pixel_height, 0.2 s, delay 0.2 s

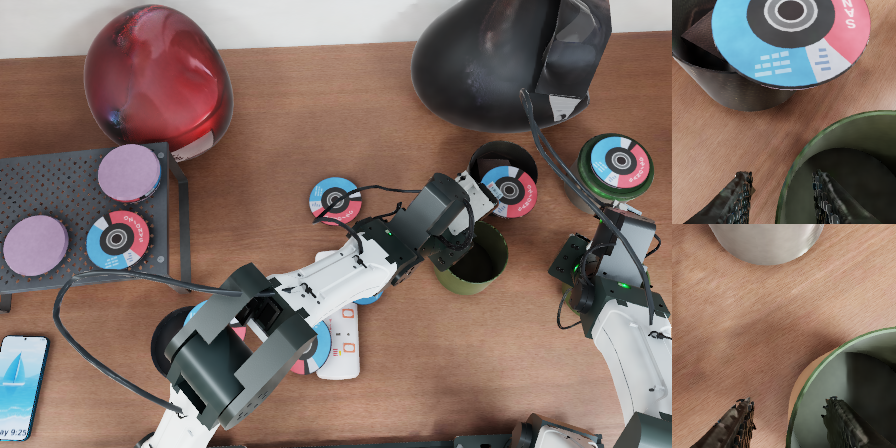R 374 826 257, 30 82 49, 85 0 -52, 33. L 184 829 315, 58 71 41, 58 0 -82, 33. Camera 909, -1 93 36, 100 1 0

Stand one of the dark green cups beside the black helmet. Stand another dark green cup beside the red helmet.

R586258082500500500467 L459224079500499500467
